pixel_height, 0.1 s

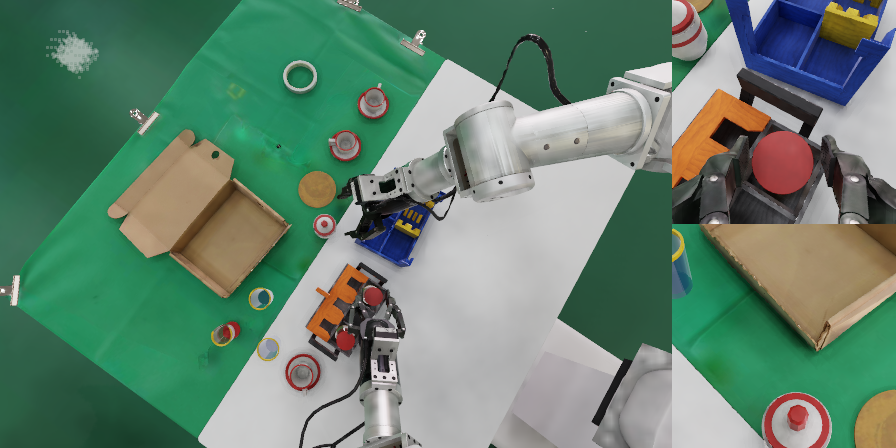R 26 755 135, -49 87 -9, -18 0 98, 79. L 92 803 -44, 5 76 65, 100 0 -7, 53. Camera 886, 0 99 15, 100 0 0

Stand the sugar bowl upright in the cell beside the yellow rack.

R346216131500500500501 L374296084500500500502
